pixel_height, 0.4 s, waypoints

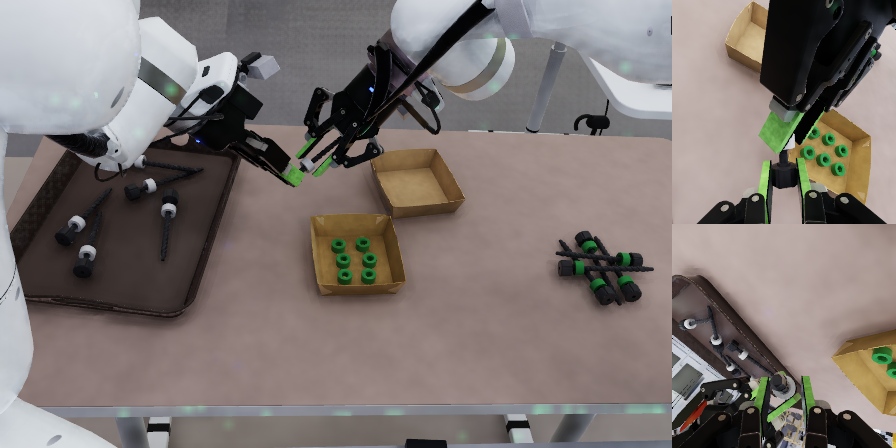R 11 598 792, -60 78 -18, 71 42 -57, 34. L -24 612 771, 74 67 5, 47 -46 -75, 25. Camera 709, 5 67 74, 100 -8 0

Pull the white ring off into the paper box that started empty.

R312161105500500501467 L289175098500500500475
